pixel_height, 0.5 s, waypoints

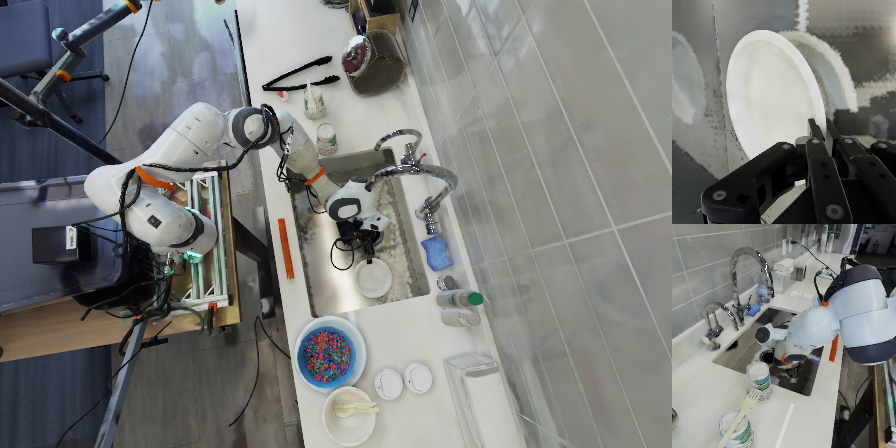R 130 1221 164, 14 70 -70, -14 72 68, 7. Camera 1244, 0 97 25, 100 0 0

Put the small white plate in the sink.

R369259025502500500493
